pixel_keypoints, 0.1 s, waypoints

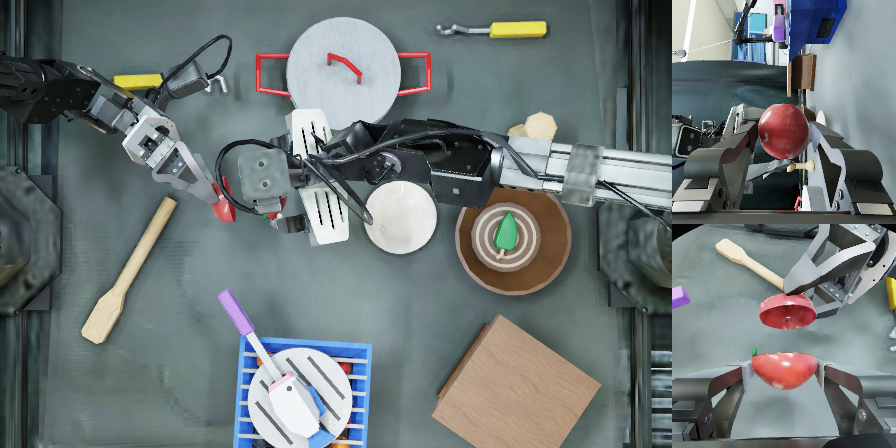R -78 -36 743, -65 17 74, -18 -98 6, 57. L -148 -31 743, 80 59 -2, 0 4 100, 50. Camera 844, 1 -3 -100

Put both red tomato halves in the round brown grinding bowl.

R514417497451472499445429495 L304377500383464475378461527
